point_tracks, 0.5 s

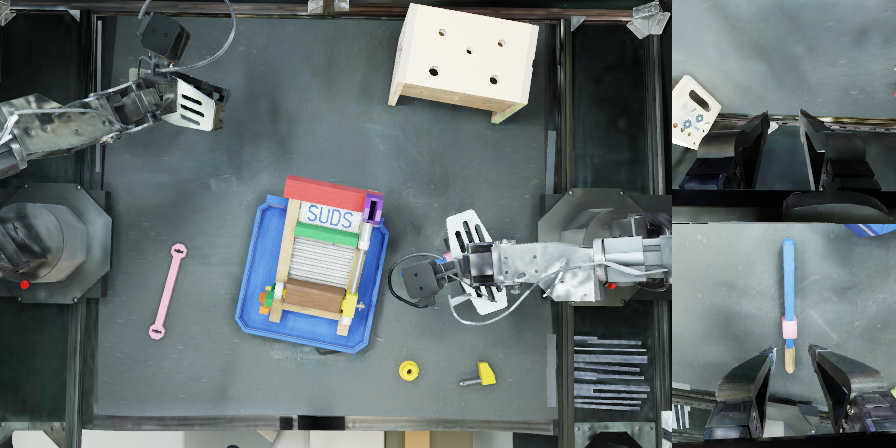R 209 56 795, -1 5 100, -30 -95 5, 32. L -188 -211 752, 45 -40 80, -87 -40 29, 26. Camera 859, 2 -5 -100
0: (484.8, 259.5, 0.675)
1: (466.4, 272.8, 0.794)
2: (456.5, 243.0, 0.796)
10: (160.6, 105.4, 0.656)
11: (205.4, 85.8, 0.759)
12: (228.9, 95.2, 0.746)

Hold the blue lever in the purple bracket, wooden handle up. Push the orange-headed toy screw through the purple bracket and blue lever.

0: (485.3, 259.4, 0.674)
1: (466.4, 272.6, 0.793)
2: (456.6, 243.1, 0.795)
10: (157.7, 83.3, 0.666)
11: (183.2, 77.6, 0.780)
12: (209.9, 77.0, 0.771)
